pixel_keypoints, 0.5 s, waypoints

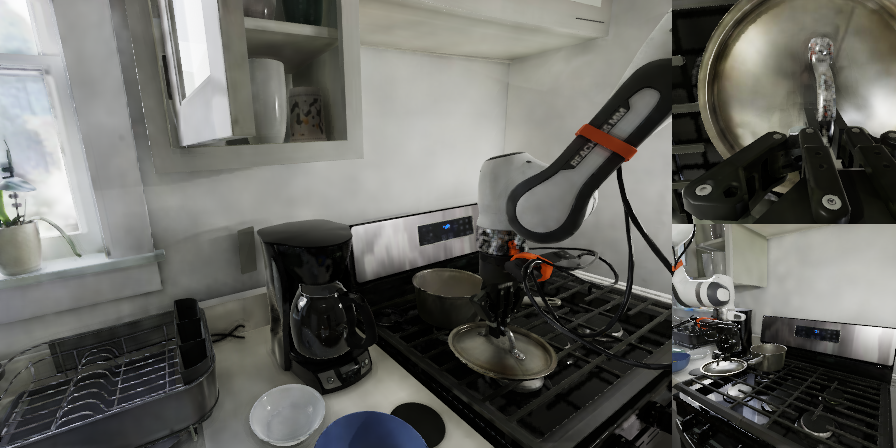R 327 214 660, 7 98 21, -92 14 -38, 13. Camera 494, -5 -97 -22

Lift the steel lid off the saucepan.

R664596505663675504657679512
